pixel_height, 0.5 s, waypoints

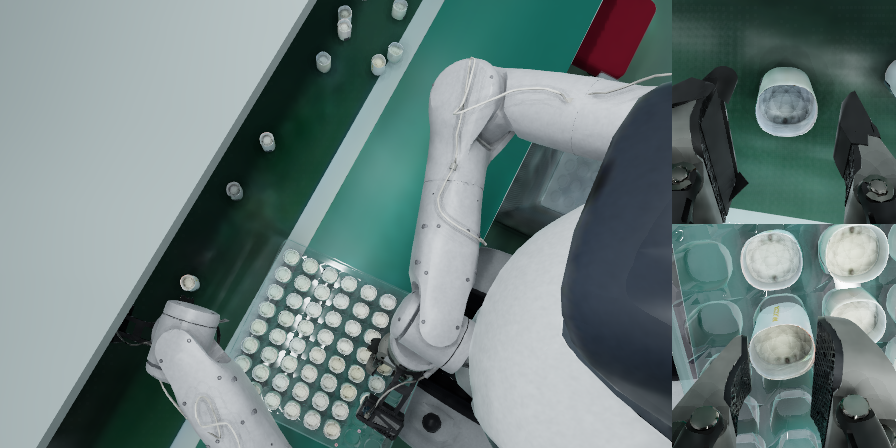R 87 938 -86, -18 94 -29, -86 0 51, 28. L -291 959 -6, -33 94 10, 28 -1 96, 41. Camera 1011, 0 98 18, 100 0 0

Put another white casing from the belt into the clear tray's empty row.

R386367057500500500472 L177321045500500500501
